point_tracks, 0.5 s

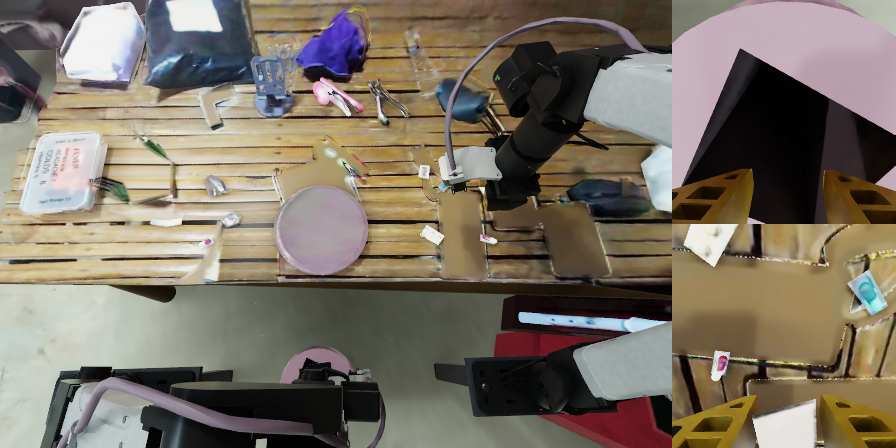R 255 -53 551, 0 39 92, -3 -92 39, 29. L -37 341 673, -2 37 93, 14 92 -37, 35. Camera 1037, 1 -37 -93
0: (526.7, 149.9, 0.440)
1: (491.2, 205.6, 0.541)
2: (485.1, 179.7, 0.560)
10: (316.0, 396.7, 0.561)
11: (319.5, 405.2, 0.662)
12: (316.3, 375.3, 0.683)

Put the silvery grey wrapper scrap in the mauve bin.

0: (526.8, 149.9, 0.440)
1: (491.1, 205.0, 0.541)
2: (485.3, 180.2, 0.560)
10: (315.5, 397.5, 0.541)
11: (319.0, 406.3, 0.642)
12: (315.7, 375.1, 0.662)
